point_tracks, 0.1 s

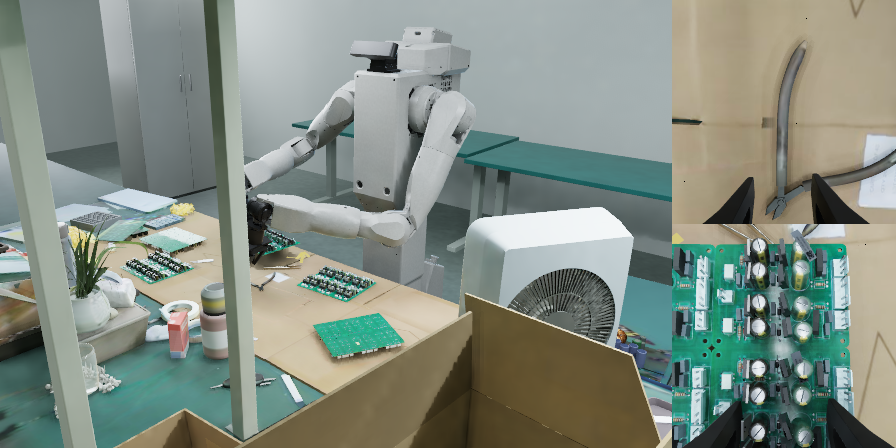R -304 52 2172, 33 94 -5, -74 23 -63, 48. L -286 130 1967, -21 85 49, 65 -25 71, 32. Camera 876, 0 -94 -34
0: (242.7, 207.6, 2.178)
1: (260.9, 236.1, 2.193)
2: (245.6, 240.5, 2.150)
10: (255.3, 232.7, 1.908)
11: (256.1, 260.6, 1.986)
12: (244.2, 265.3, 1.949)

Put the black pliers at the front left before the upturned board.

0: (242.6, 207.5, 2.178)
1: (258.6, 236.7, 2.187)
2: (247.8, 239.8, 2.156)
10: (255.2, 237.6, 1.914)
11: (256.1, 265.3, 1.991)
12: (244.1, 270.1, 1.954)
